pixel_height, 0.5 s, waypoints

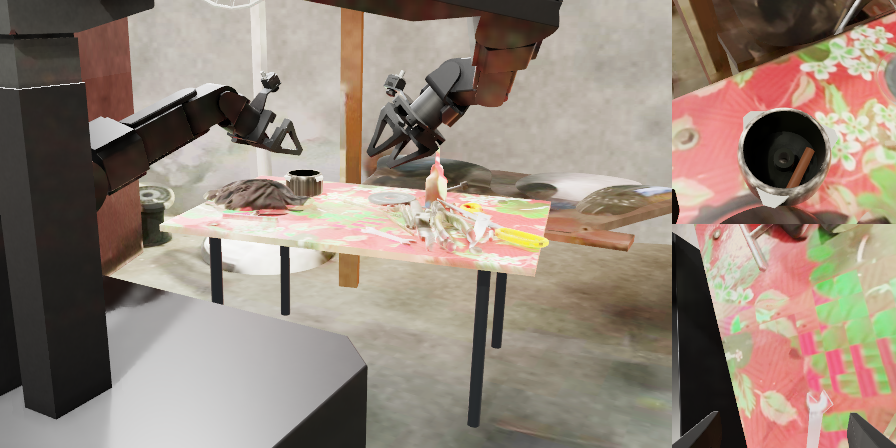R 81 234 1199, -68 72 11, 58 44 69, 59. L -105 256 1404, 62 57 53, 65 0 -76, 99. Camera 361, 0 28 96, 100 -1 0

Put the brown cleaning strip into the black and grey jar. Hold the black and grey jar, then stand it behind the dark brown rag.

R384156128500500500501 L280146105500500500501
